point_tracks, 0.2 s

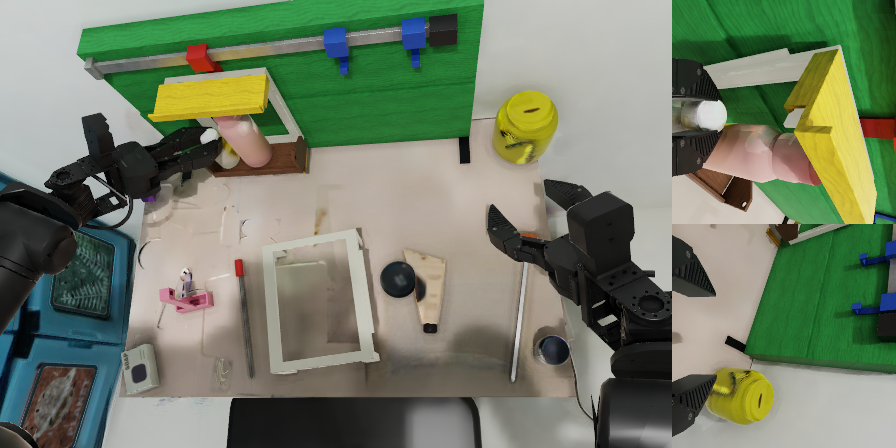R 260 -34 654, -20 -53 83, 90 -43 -6, 76. L -228 -153 850, 72 -44 53, 67 65 -37, 26. Camera 829, -21 -32 -93
0: (573.2, 248.8, 0.554)
1: (488.9, 214.7, 0.656)
2: (552.2, 185.4, 0.651)
10: (150.0, 164.8, 0.787)
11: (218.5, 147.6, 0.841)
12: (204.1, 132.9, 0.859)

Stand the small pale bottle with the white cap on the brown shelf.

0: (573.2, 248.8, 0.554)
1: (488.8, 214.8, 0.656)
2: (552.5, 185.3, 0.651)
10: (151.3, 165.2, 0.788)
11: (215.7, 143.9, 0.848)
12: (209.5, 137.6, 0.855)
